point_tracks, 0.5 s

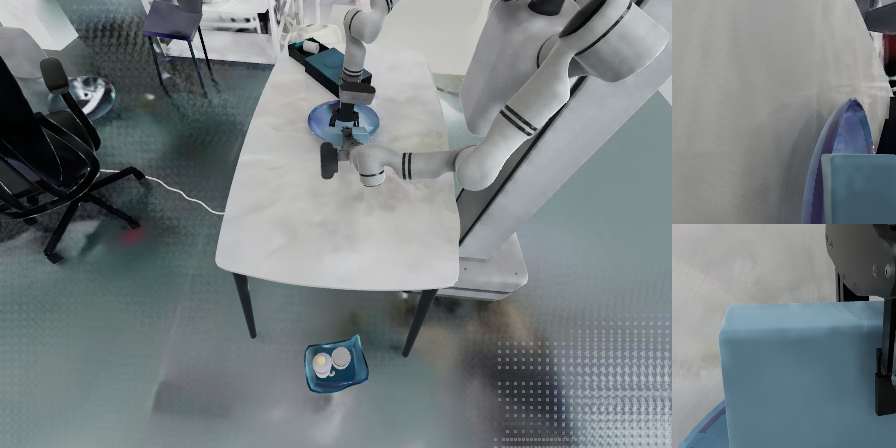R 26 -326 1014, -11 55 83, -99 -5 -10, 63. L 26 -270 948, -17 -45 88, -1 -89 -46, 45. Camera 700, 2 -55 -83
0: (348.5, 96.9, 0.915)
1: (355.5, 129.8, 1.018)
2: (331.3, 127.8, 1.010)
10: (352.2, 148.1, 0.842)
11: (344.2, 129.1, 0.933)
12: (344.2, 149.8, 0.962)

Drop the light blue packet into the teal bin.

0: (348.7, 93.9, 0.912)
1: (355.8, 127.2, 1.015)
2: (331.4, 125.2, 1.007)
10: (352.1, 146.3, 0.833)
11: (344.0, 134.5, 0.934)
12: (344.0, 140.9, 0.943)
